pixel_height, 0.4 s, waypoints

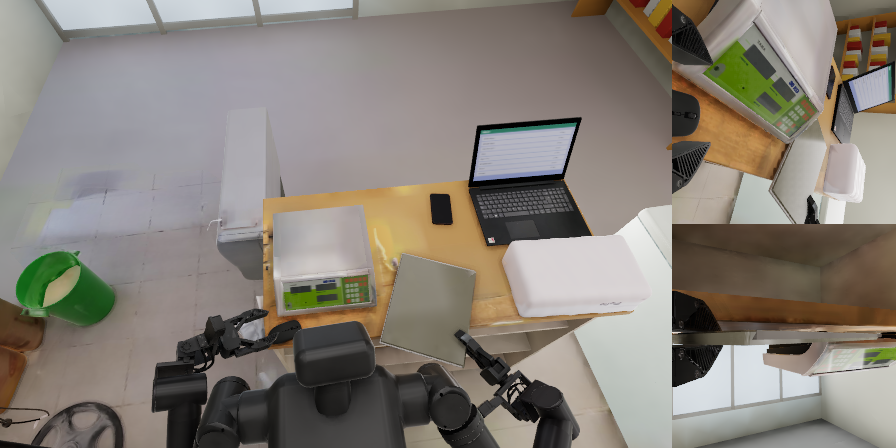R 351 1188 332, -62 1 79, 0 -100 1, 9. L -219 1103 346, 79 43 45, 49 0 -87, 68. Camera 1207, -2 85 53, 100 3 0

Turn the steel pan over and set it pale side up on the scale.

R463330052502500500491 L272324104500500500501
